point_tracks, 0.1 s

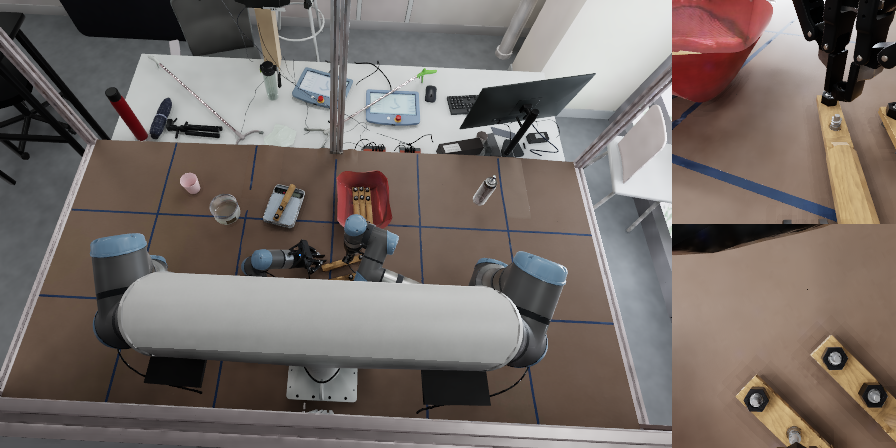R 66 134 1632, -1 42 91, -49 79 -37, 19. L -58 150 1677, 74 5 67, 30 87 -40, 21. Camera 1609, 2 -42 -91
0: (353.2, 245.2, 1.524)
1: (354.0, 252.2, 1.640)
2: (349.6, 259.8, 1.625)
10: (299.9, 259.0, 1.597)
11: (323.8, 263.2, 1.668)
12: (321.1, 254.5, 1.685)

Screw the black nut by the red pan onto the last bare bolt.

0: (352.9, 245.8, 1.531)
1: (352.8, 254.6, 1.643)
2: (350.2, 258.4, 1.636)
10: (300.0, 259.6, 1.602)
11: (323.8, 263.6, 1.674)
12: (321.1, 255.0, 1.690)
